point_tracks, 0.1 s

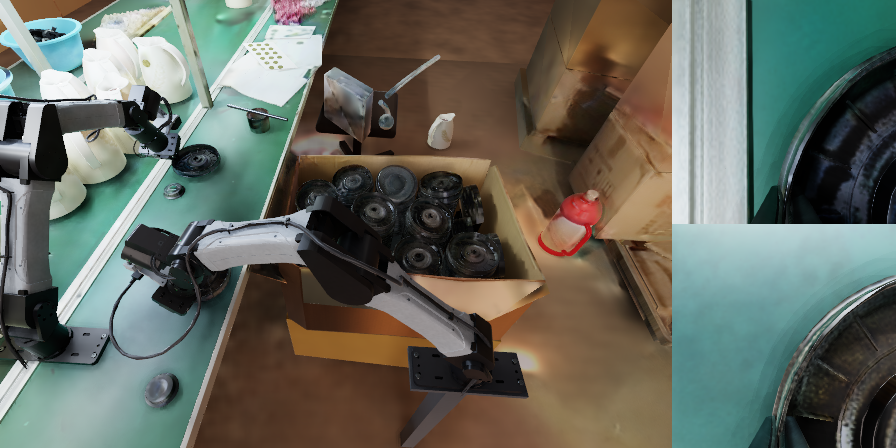R -325 152 718, -44 45 78, 34 -71 61, 4. L -484 -203 1028, 5 22 97, 99 9 -7, 3. Camera 672, 0 -65 -76
0: (185.9, 277.7, 0.624)
1: (176.8, 301.7, 0.710)
2: (183.9, 292.0, 0.725)
10: (151.6, 137.6, 0.912)
11: (178.4, 156.6, 1.028)
12: (170.9, 156.0, 1.029)

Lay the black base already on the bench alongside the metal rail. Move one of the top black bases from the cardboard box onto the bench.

0: (185.9, 277.8, 0.624)
1: (171.6, 308.7, 0.700)
2: (188.6, 285.5, 0.735)
10: (152.0, 138.6, 0.914)
11: (181.9, 157.8, 1.029)
12: (168.0, 156.7, 1.032)
